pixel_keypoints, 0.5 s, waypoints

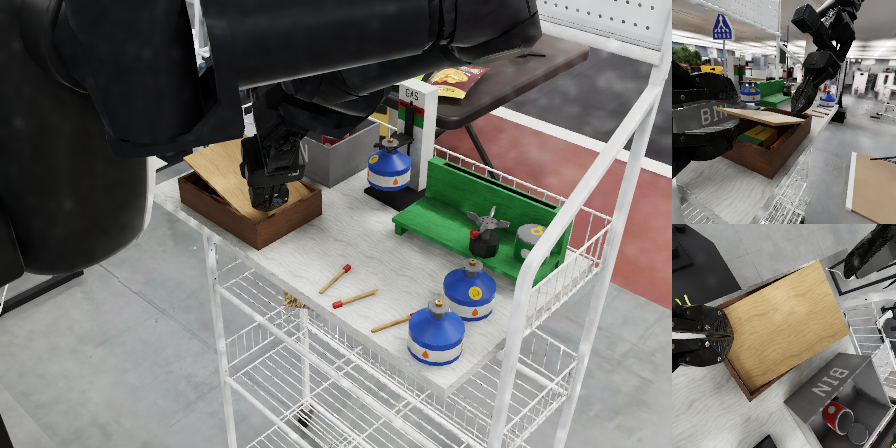R -107 -28 1123, -14 43 89, 96 -16 22, 0. L -250 -156 1215, 88 45 -15, -30 77 56, 25. Camera 720, 0 -82 -57

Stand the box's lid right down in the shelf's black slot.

R436417500424477500437474500 L297322513352382508354356505
